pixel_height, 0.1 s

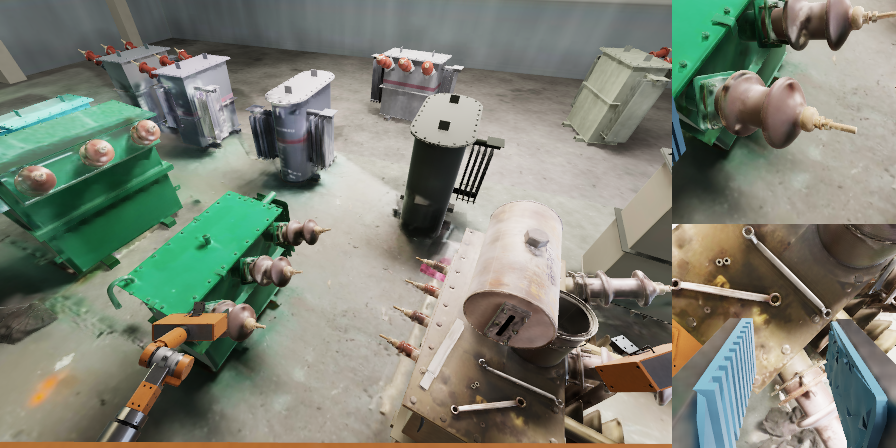R 557 631 232, -1 96 28, 97 -6 24, 28. L -385 806 464, 0 69 73, 100 0 1, 88. Base. Camera 969, 0 68 73, 100 0 0

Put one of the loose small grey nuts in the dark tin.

R604371334500503501499 L210314163500500500500
